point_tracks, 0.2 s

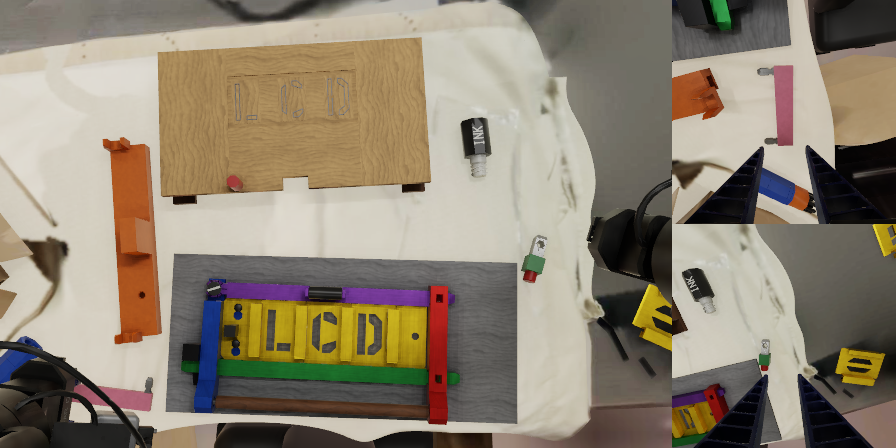R 287 24 615, 3 -10 99, 97 26 0, 32. L -301 204 684, 1 10 99, -12 99 -10, 44. Camera 749, 3 -10 -100
0: (679.7, 268.0, 0.496)
1: (592.4, 240.9, 0.615)
2: (641.2, 254.2, 0.615)
10: (14.3, 428.3, 0.565)
11: (67.2, 432.1, 0.681)
12: (76.6, 375.3, 0.687)

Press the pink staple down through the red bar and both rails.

0: (679.9, 268.1, 0.495)
1: (592.4, 241.0, 0.615)
2: (641.5, 254.3, 0.615)
10: (10.4, 428.2, 0.565)
11: (61.6, 431.2, 0.682)
12: (70.8, 374.4, 0.688)
